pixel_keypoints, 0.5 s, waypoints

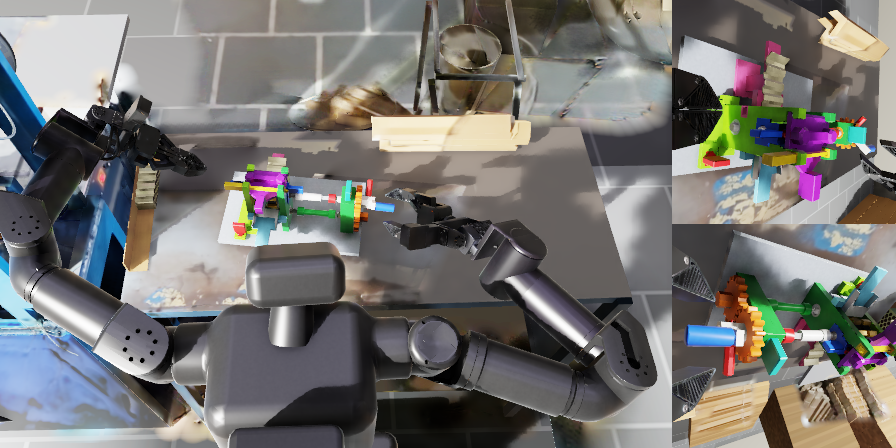R 123 -34 1317, -59 -25 77, 6 -96 -27, 59. L -322 -129 1375, 81 34 48, -3 84 -55, 0. Camera 1276, 0 -52 -85

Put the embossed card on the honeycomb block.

R620502460576509464580452462 L325379470374414481372398488
